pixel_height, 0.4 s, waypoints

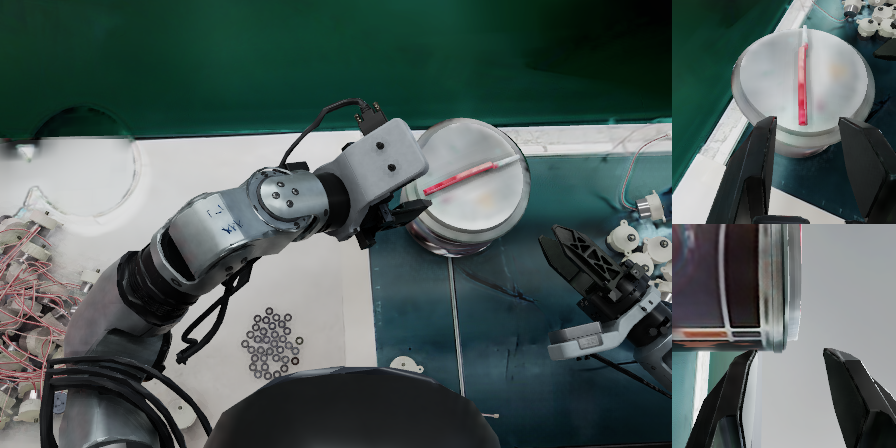R 227 601 157, -68 0 73, 1 -100 1, 36. L 74 546 194, 75 58 33, 40 0 -92, 36. Camera 706, 0 96 28, 100 0 0

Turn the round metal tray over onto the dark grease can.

R556238105500500500501 L408189159499499500501
